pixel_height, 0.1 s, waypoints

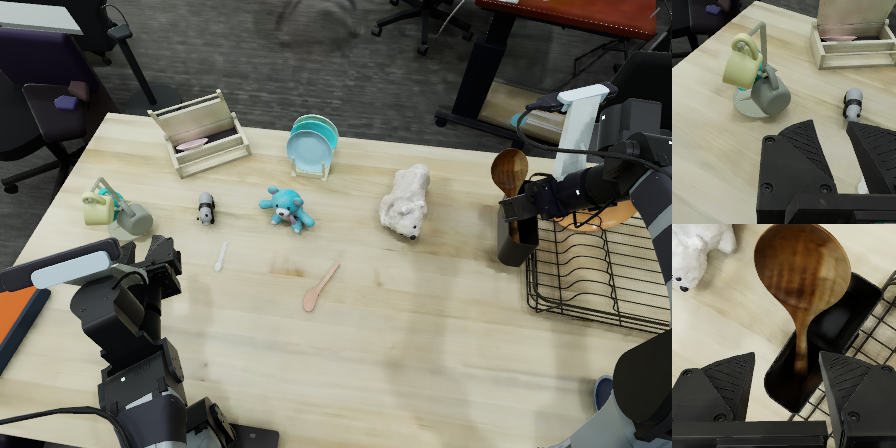R 334 585 391, -24 89 39, 92 8 38, 57. L -323 571 308, -32 27 91, 94 0 34, 29. Camera 758, 0 86 51, 100 0 0

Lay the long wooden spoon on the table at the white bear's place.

R526195183508501497501 L141242187500500501501
